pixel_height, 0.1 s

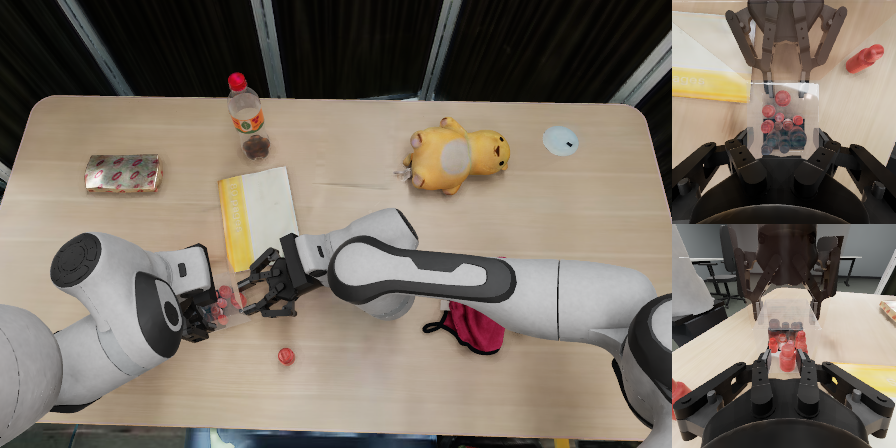R -177 866 206, -88 39 -29, -31 1 95, 36. L -246 842 189, 19 98 6, 28 0 -96, 80. Camera 904, -1 93 38, 100 1 0

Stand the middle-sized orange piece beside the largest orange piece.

R241296038500503501501 L205304062500500500460
